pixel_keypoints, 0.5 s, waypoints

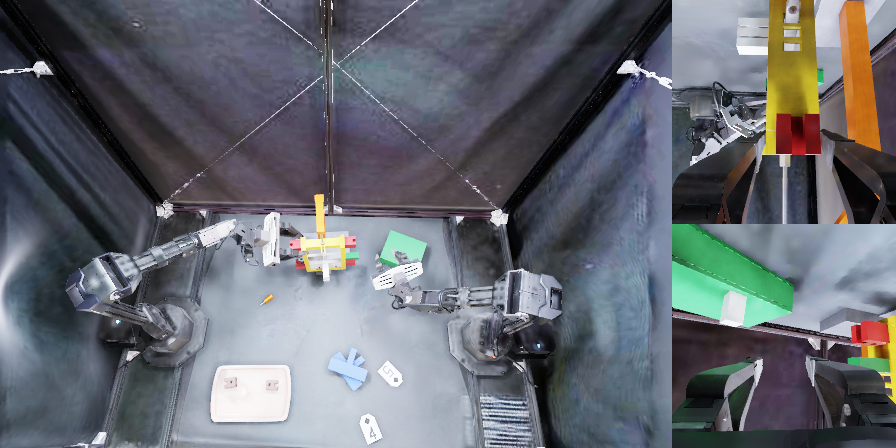R 154 95 1227, -24 -48 84, -94 32 -8, 43. L -99 61 1135, 77 25 59, -6 -89 45, 42. Camera 1236, 0 -45 -89

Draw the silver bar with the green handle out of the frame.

R565559506544529505532559499 L430517500466526492466536508
